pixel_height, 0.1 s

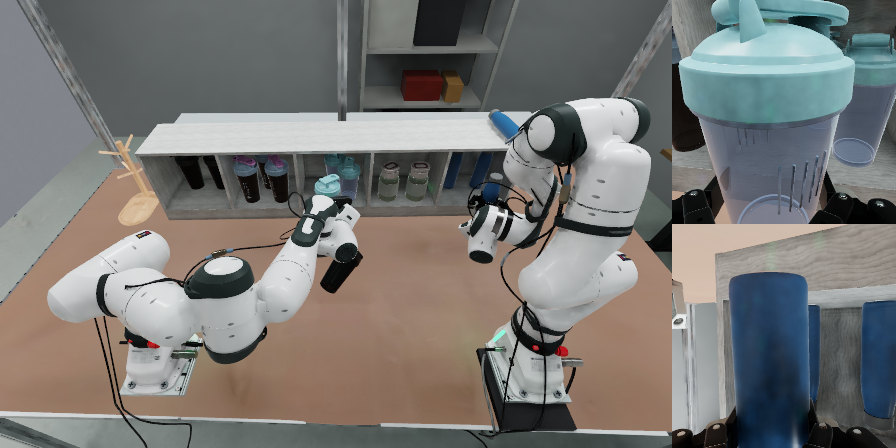R 582 797 959, 38 4 92, -92 2 38, 52. L -43 824 936, -18 30 94, 98 5 17, 75. Camera 967, -1 70 71, 100 1 0

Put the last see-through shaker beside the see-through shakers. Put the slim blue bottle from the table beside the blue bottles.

R490189189505498500459 L325204137506498497460
